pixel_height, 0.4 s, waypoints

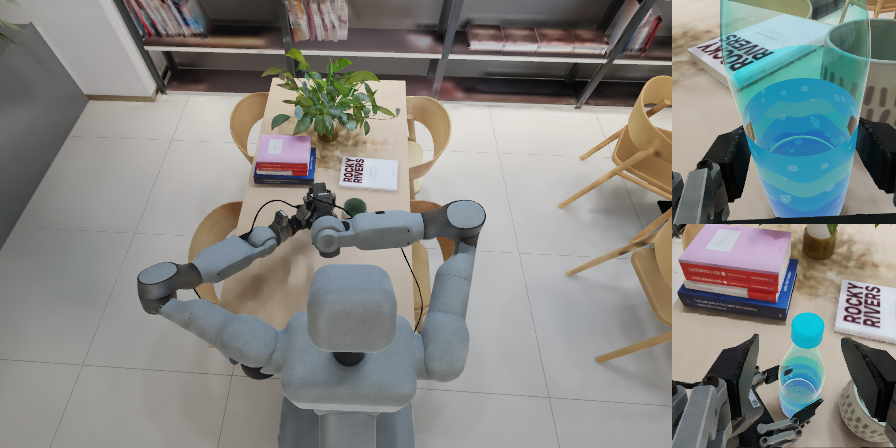R -74 1010 730, -11 55 83, 99 -1 13, 57. L -60 1196 779, 68 37 63, 68 0 -74, 58. Camera 1271, -1 86 51, 100 2 0

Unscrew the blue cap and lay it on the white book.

R322194251497504501499 L325210075500500500459
